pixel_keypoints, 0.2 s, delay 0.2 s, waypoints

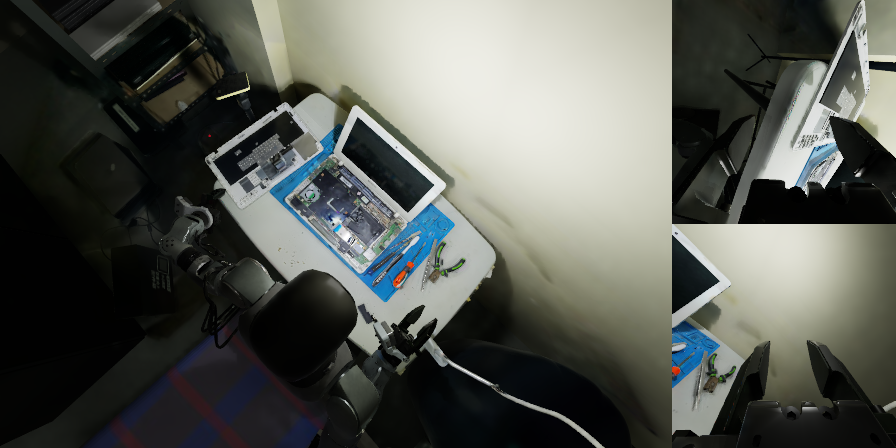R 202 203 774, 63 -77 -14, 37 45 -81, 40. L -334 -60 1022, 24 -44 86, 28 -82 -50, 81. Camera 1004, 0 -18 -98

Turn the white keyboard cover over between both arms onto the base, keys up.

R556695499584626498598649504 L364485508393441513385489509
